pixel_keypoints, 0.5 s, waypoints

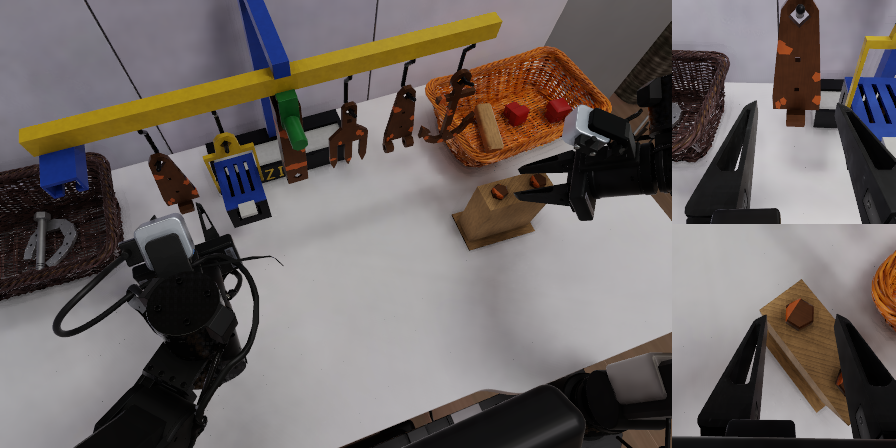R 264 -58 586, -72 5 69, 36 -83 43, 40. L -188 -8 503, -38 -73 56, 92 -34 19, 48. Camera 655, 0 -46 -89

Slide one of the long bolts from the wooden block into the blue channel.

R762437560664476552673425553 L364615500370478499318504501
